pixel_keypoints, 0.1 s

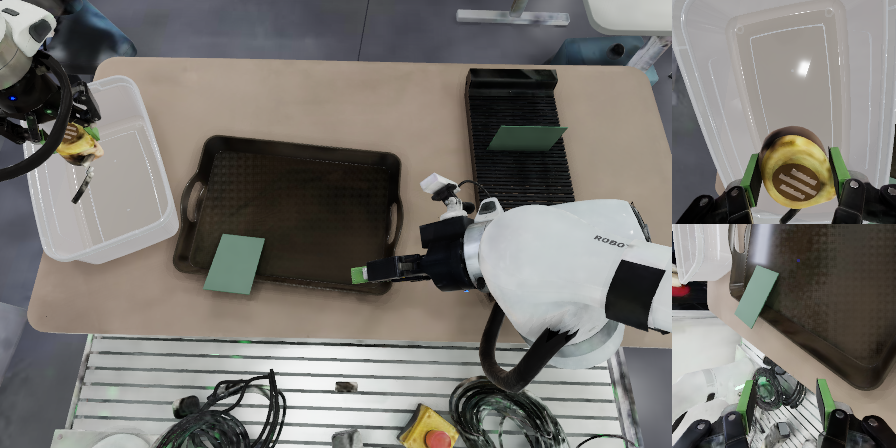R 52 77 651, -76 19 62, 65 8 76, 55. L -423 -136 694, 0 37 93, 93 -35 13, 62. Camera 759, 0 -37 -93

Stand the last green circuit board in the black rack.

R581571514495577506526582512 L191303494254369491227381499
